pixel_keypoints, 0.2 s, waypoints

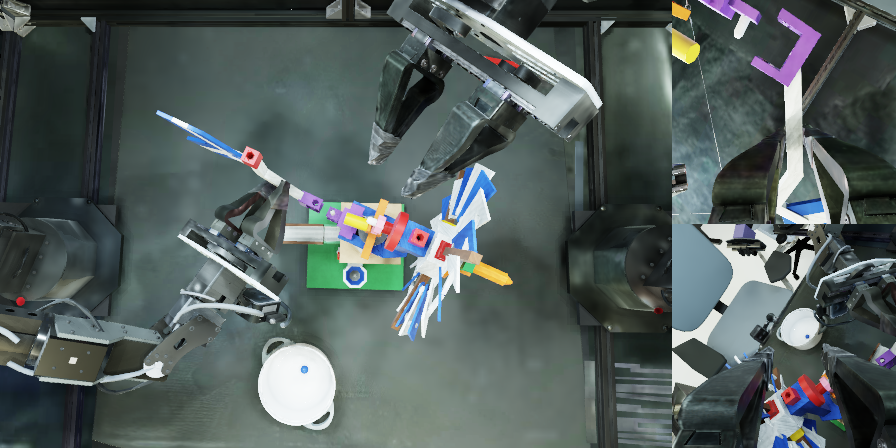R 46 -41 302, -55 74 39, -52 -67 53, 32. L -69 -42 474, 54 -79 28, -75 -30 59, 11. Camera 694, -2 -9 -100

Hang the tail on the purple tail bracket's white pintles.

R673187514583446517539378524 L377573500435443493447449507
